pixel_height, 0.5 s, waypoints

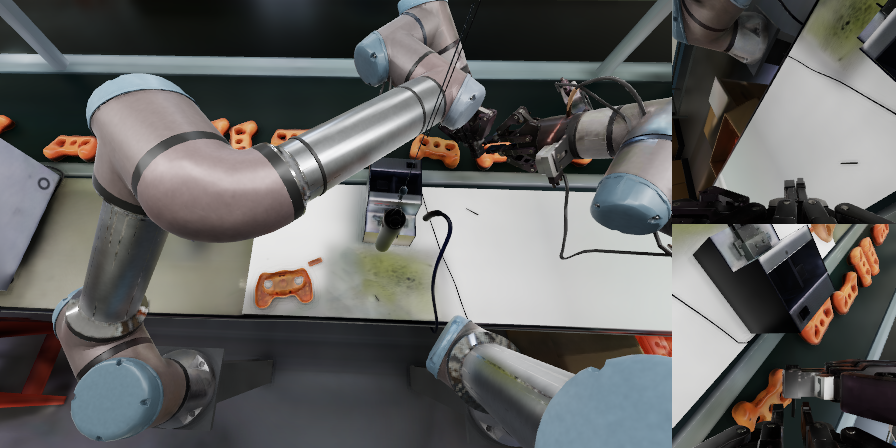R 323 526 413, -45 74 49, -50 -67 55, 17. L 293 534 401, 50 67 -54, -46 74 49, 2. Camera 757, -2 92 40, 100 2 0

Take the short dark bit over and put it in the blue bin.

R499143244500500500499 L396136196507468525498
